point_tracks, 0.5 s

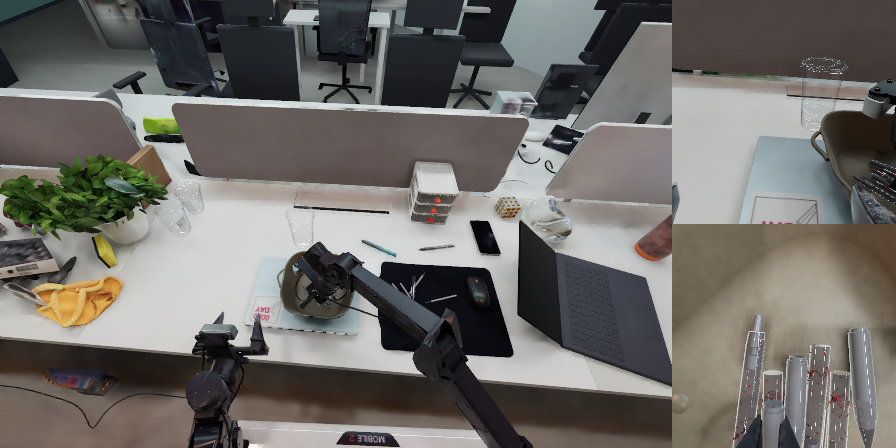R -52 200 890, -29 40 87, 70 -53 48, 9. L -229 225 722, 4 -73 69, 100 -2 -7, 86. Camera 859, 1 -66 -75
0: (329.2, 282.6, 0.786)
1: (314.5, 295.4, 0.883)
2: (321.8, 289.0, 0.897)
10: (224.8, 372.4, 0.639)
11: (261.4, 318.9, 0.718)
12: (217.8, 318.6, 0.725)

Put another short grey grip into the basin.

0: (328.9, 281.6, 0.783)
1: (312.7, 295.5, 0.878)
2: (323.1, 286.5, 0.898)
10: (224.8, 372.3, 0.639)
11: (261.4, 318.9, 0.717)
12: (217.8, 318.6, 0.725)
